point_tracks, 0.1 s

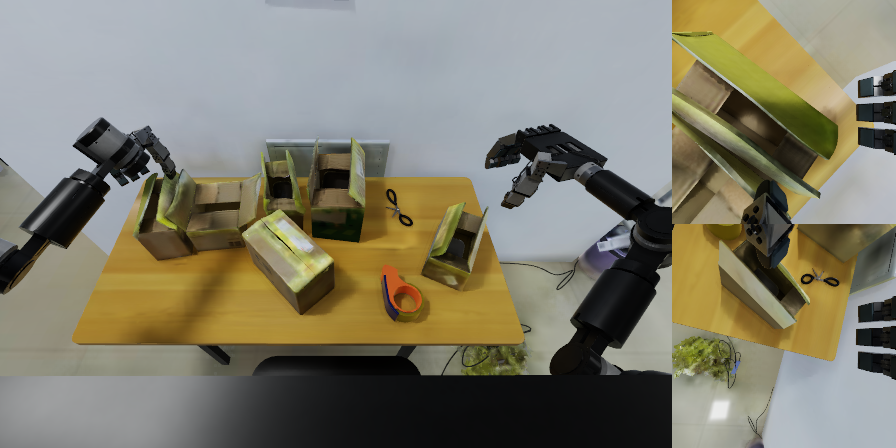R 426 -85 784, -7 71 70, -40 62 -68, 114, tips -111 -40 144, -162 -174 131, -136 -195 131, -109 -214 123. L -526 -141 942, 35 68 64, -93 17 33, 114, tips -110 43 144, -160 173 129, -134 195 129, -107 213 121. Base. Head 0 54. Camera 860, 0 -58 -81
0: (534.1, 146.0, 0.701)
1: (510.3, 175.1, 0.830)
2: (508.7, 205.2, 0.739)
3: (-0.111, -0.040, 0.144)
4: (-0.162, -0.174, 0.131)
5: (-0.136, -0.195, 0.131)
6: (-0.109, -0.214, 0.123)
10: (125.6, 141.4, 0.865)
11: (140.6, 180.8, 0.964)
12: (174.5, 170.9, 0.919)
13: (-0.110, 0.043, 0.144)
14: (-0.160, 0.173, 0.129)
15: (-0.134, 0.195, 0.129)
16: (-0.107, 0.213, 0.121)
base: (0.000, 0.000, 0.000)
head: (0.000, 0.948)

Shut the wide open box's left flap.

0: (534.1, 146.0, 0.701)
1: (510.3, 175.2, 0.830)
2: (508.7, 205.1, 0.739)
3: (-0.112, -0.040, 0.144)
10: (127.5, 143.7, 0.871)
11: (142.1, 182.6, 0.970)
12: (175.9, 172.9, 0.926)
13: (-0.109, 0.044, 0.143)
14: (-0.159, 0.172, 0.129)
15: (-0.134, 0.194, 0.129)
16: (-0.107, 0.212, 0.122)
head: (0.000, 0.946)
